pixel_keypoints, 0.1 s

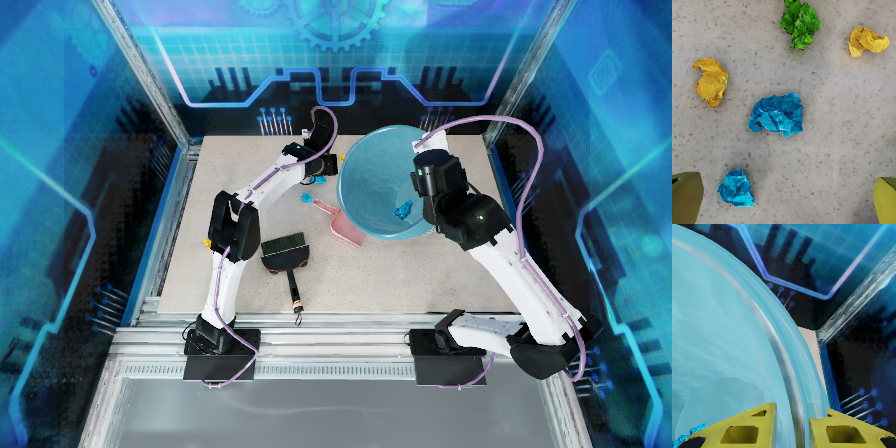R 225 -133 723, 24 -60 76, 90 -17 -41, 8. L -59 -179 1046, 2 -12 99, 100 -8 -3, 74. Camera 967, -1 -50 -87

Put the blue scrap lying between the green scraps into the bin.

R603452500598410498607407503 L482414527495415530464423519
